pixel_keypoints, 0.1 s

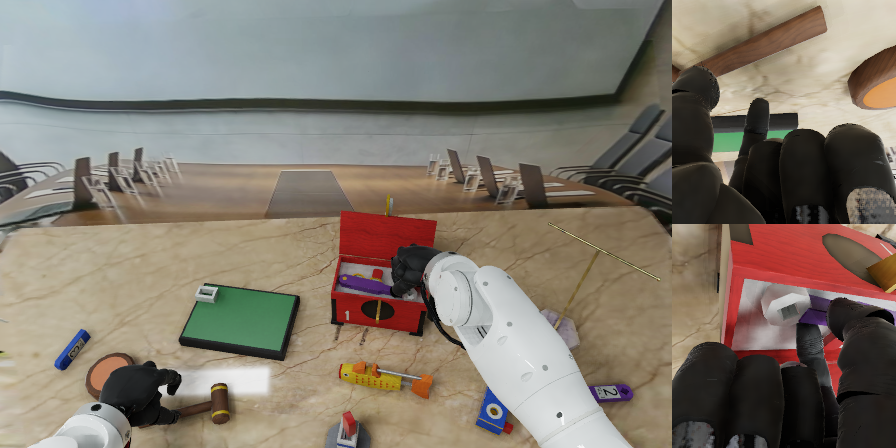R 110 119 874, -71 46 54, -28 52 -81, 12, tips 12 -133 185, 15 -153 182, -3 -130 114, 11 -124 105, 25 -126 96. L -275 304 781, 45 55 70, -30 -65 70, 33, tips -19 134 203, -16 167 190, -25 138 99, -4 131 97, 12 130 94. Camera 810, -2 -70 -71

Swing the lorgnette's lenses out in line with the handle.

R611554499560588495558598506t500500500i500500500 L280683492345709475342753460t500500500i500500500
